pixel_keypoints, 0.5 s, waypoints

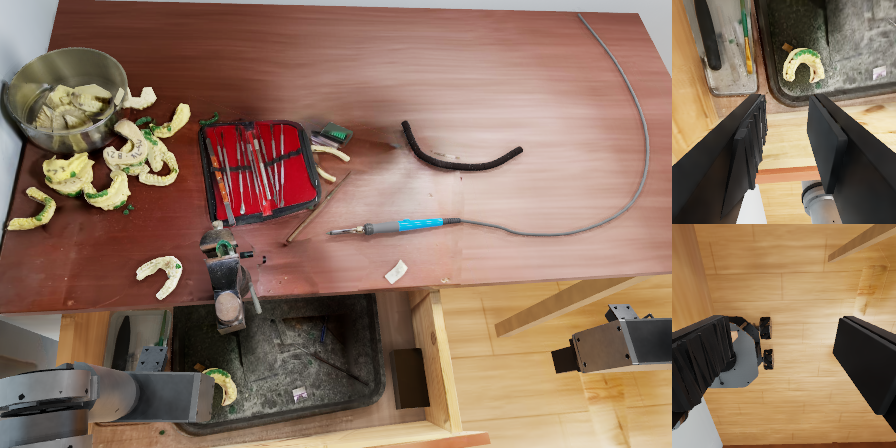R 338 180 577, -9 41 91, 100 -1 10, 72. L -214 222 550, -9 39 92, 100 4 8, 29. Camera 623, 9 -42 -90

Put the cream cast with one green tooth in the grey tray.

L236607413301656423270630440
